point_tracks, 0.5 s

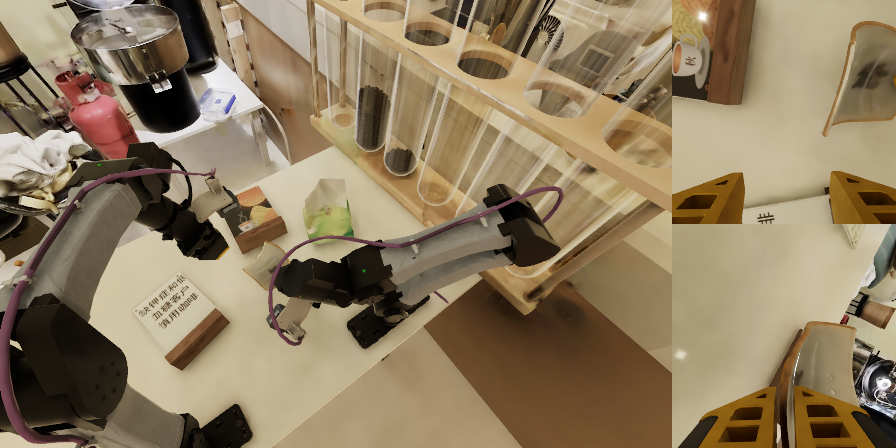R -116 122 669, -71 4 71, -62 -51 -60, 4. L -241 35 634, 35 37 86, 65 57 -51, 39. Camera 705, 0 -56 -83
0: (319.2, 286.5, 0.584)
1: (286.1, 282.9, 0.676)
2: (277.8, 278.4, 0.662)
10: (170.1, 218.4, 0.531)
11: (224.5, 249.9, 0.619)
12: (211.3, 232.6, 0.649)

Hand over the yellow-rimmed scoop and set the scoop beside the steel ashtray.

0: (314.6, 287.3, 0.573)
1: (276.0, 280.8, 0.656)
2: (269.5, 277.1, 0.643)
10: (181.4, 219.0, 0.531)
11: (234.3, 257.2, 0.605)
12: (224.5, 240.3, 0.642)
